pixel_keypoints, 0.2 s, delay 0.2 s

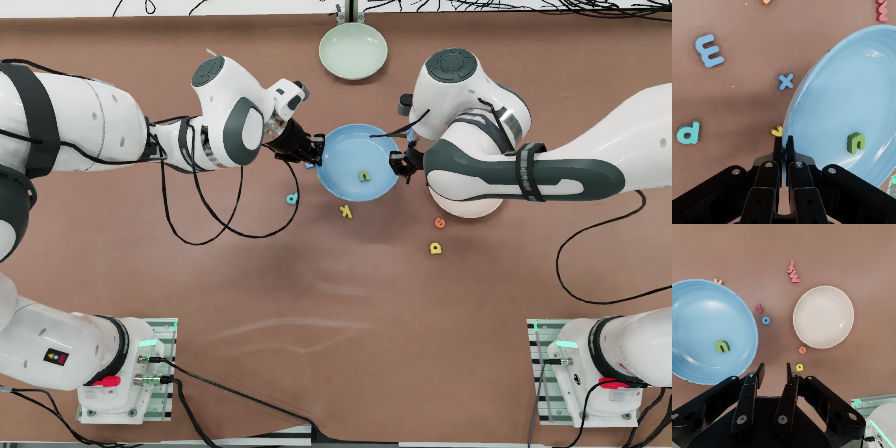R 178 -97 926, 4 34 94, 99 10 -8, 39. L -44 -146 991, 48 29 83, 88 -15 -45, 5. Camera 1044, -2 -33 -94

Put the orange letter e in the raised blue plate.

R618408490591443492618451491 L452371500485406502477408498
